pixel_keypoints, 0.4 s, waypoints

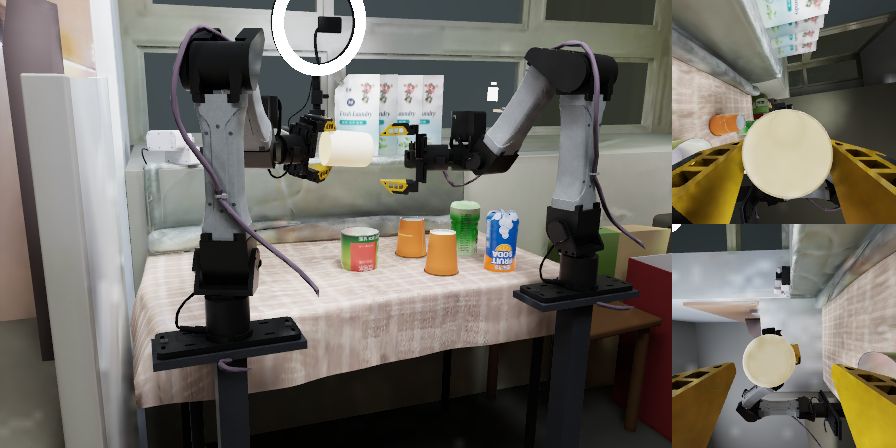R 107 -143 1200, -99 -1 10, 1 98 20, 94. L -17 -157 1149, 71 -12 70, 14 -95 -30, 73. Camera 353, 0 -98 -22

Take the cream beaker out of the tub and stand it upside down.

R603404498547362496547446498 L445413505490376508490438499
